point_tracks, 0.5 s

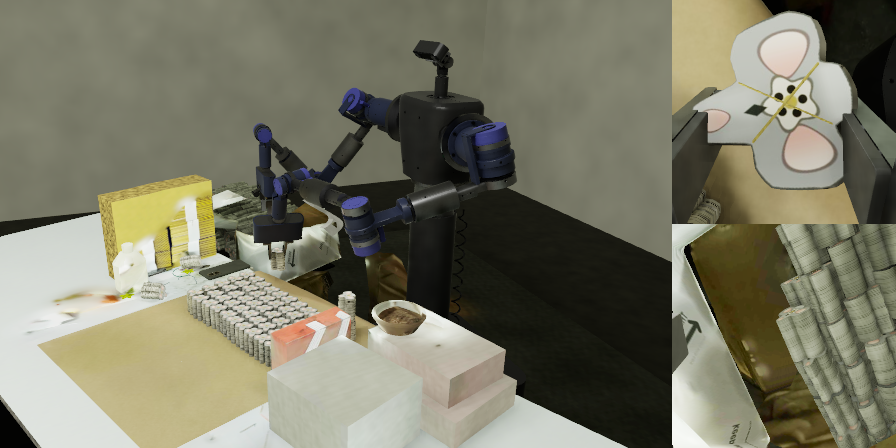R -276 -49 2389, -1 93 36, -35 -34 87, 90. L -199 103 2020, -11 70 70, 97 -8 22, 39. Camera 904, 0 -94 -34
0: (265.9, 182.9, 2.346)
1: (270.2, 216.2, 2.341)
2: (263.4, 207.4, 2.437)
10: (278.2, 229.7, 1.935)
11: (285.5, 253.6, 2.026)
12: (268.1, 255.2, 2.013)

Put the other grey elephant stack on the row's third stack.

0: (265.5, 183.1, 2.344)
1: (269.9, 216.4, 2.339)
2: (263.1, 207.6, 2.434)
10: (278.3, 225.2, 1.929)
11: (284.6, 249.6, 2.020)
12: (269.1, 250.9, 2.008)
